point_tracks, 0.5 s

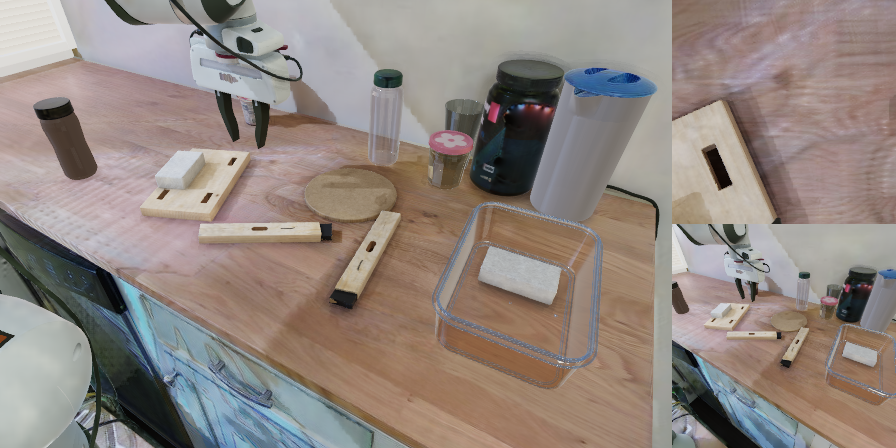R -169 -169 794, 1 79 62, 84 32 -43, 60. Camera 468, -1 -79 -62
0: (237.7, 72.5, 0.720)
1: (232.2, 131.2, 0.811)
2: (263.7, 140.9, 0.777)

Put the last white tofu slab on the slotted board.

0: (404.2, 83.5, 0.621)
1: (392.4, 144.0, 0.726)
2: (402.7, 167.0, 0.663)
